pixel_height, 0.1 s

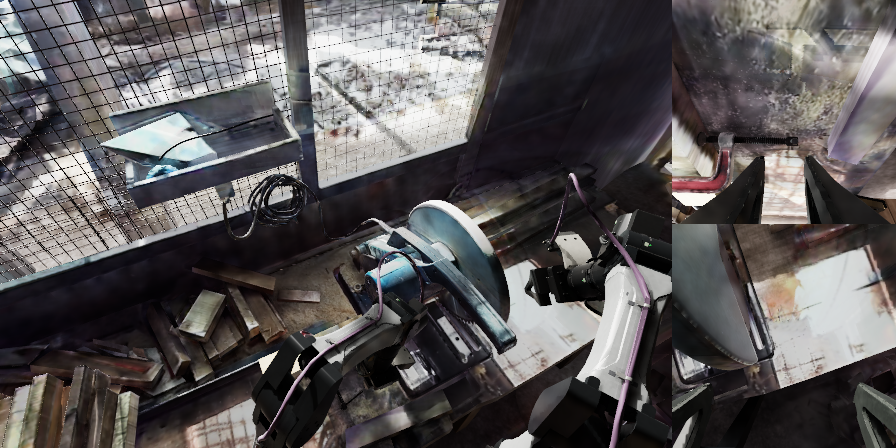R 420 608 410, -6 88 47, 99 1 11, 90. L 45 818 314, -23 97 -8, 44 3 -90, 25. Camera 908, -2 71 70, 100 3 0

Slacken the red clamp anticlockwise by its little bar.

L364383092495501503499
